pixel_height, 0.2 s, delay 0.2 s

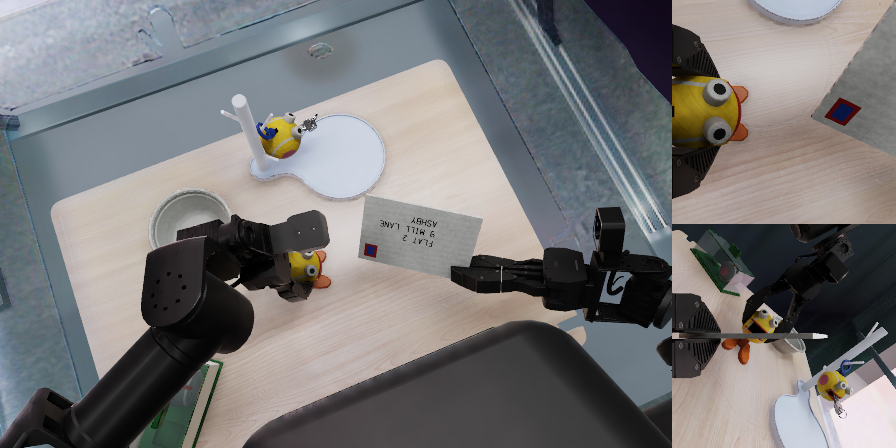R 192 780 124, -95 28 11, 27 62 74, 4. L -57 843 142, 30 95 8, 18 2 -98, 56. Camera 904, 0 97 25, 100 0 0

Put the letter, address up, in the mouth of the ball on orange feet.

R446281126468515505496 L302269058499500500484
